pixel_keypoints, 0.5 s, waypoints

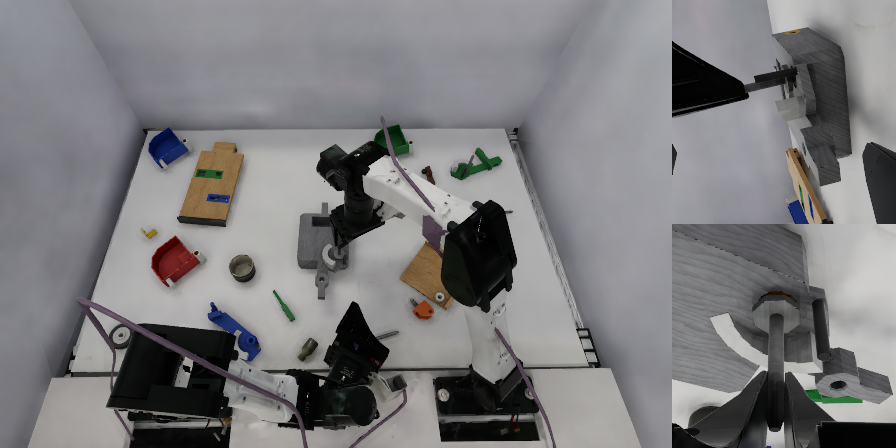R 13 41 852, 1 53 85, 43 77 -48, 8. L 30 195 772, 43 -61 66, -18 66 73, 92. Camera 852, 1 -53 -85

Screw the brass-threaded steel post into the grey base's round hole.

R506483498499511508512545488 L488721500509663503521622497
